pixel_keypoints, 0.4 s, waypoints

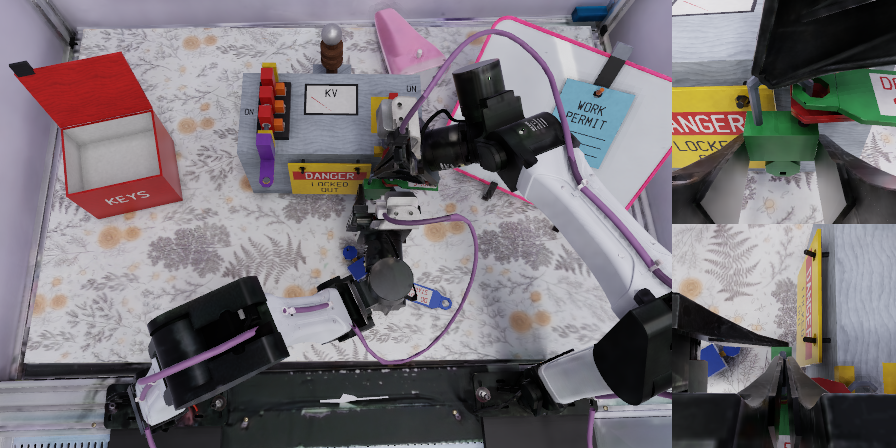R 66 -78 742, -88 14 45, -3 -97 25, 4. L 64 -54 805, -3 -95 31, 100 0 7, 42. Camera 893, 0 -31 -95

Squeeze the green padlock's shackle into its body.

R622401507545435510545417509 L547554484560444479529445483
